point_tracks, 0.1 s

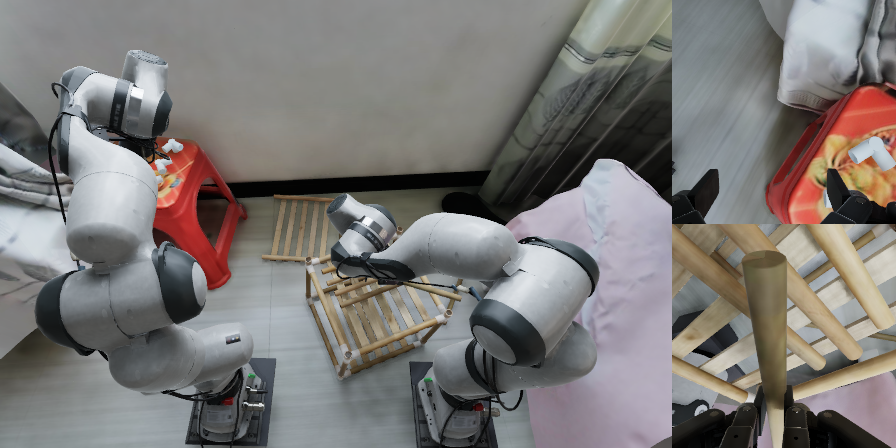R 194 169 1073, 55 63 55, 33 -77 55, 18. L -538 -106 926, -45 67 59, -48 -74 47, 89. Camera 1345, 2 -54 -84
0: (380.7, 256.6, 1.007)
1: (398.1, 284.8, 1.062)
2: (401.0, 274.1, 1.083)
10: (136.7, 147.4, 0.855)
11: (127.2, 170.0, 0.952)
12: (136.0, 198.4, 0.900)

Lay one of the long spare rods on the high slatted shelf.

0: (372.3, 266.6, 0.988)
1: (392.2, 288.6, 1.056)
2: (392.7, 282.5, 1.067)
10: (136.7, 147.4, 0.855)
11: (127.2, 170.0, 0.951)
12: (136.0, 198.4, 0.900)
